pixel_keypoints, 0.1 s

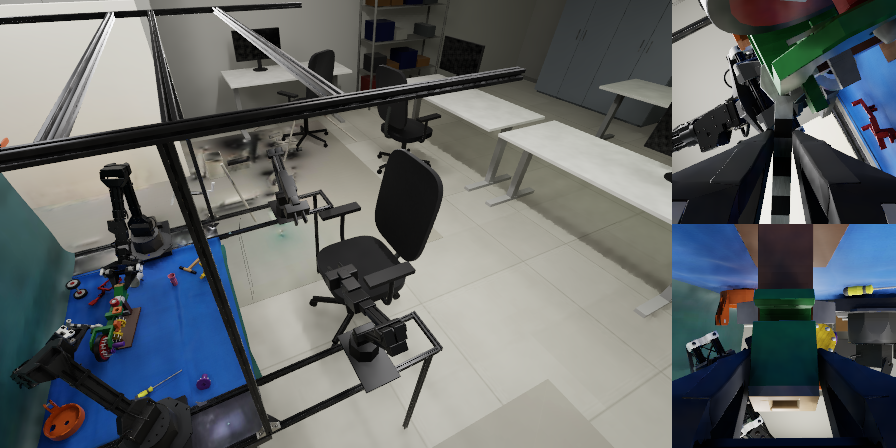R -892 267 1367, 18 92 -34, 98 -13 18, 32. L -898 375 1175, 25 -41 88, -45 75 48, 9. Camera 1182, 0 -77 -63

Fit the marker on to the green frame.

R288554500284596502290595498 L216697507250659501249655504
